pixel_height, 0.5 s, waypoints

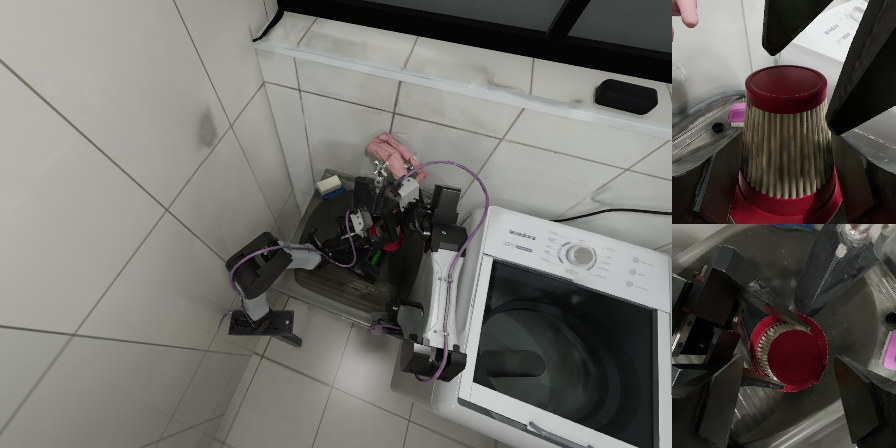R 153 714 380, -50 58 64, 79 1 61, 79. L 147 781 386, 95 -15 26, 26 0 -97, 73. Camera 970, -2 89 46, 100 2 0

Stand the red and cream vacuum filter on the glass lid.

R391219233498502499501 L388228190500500500467
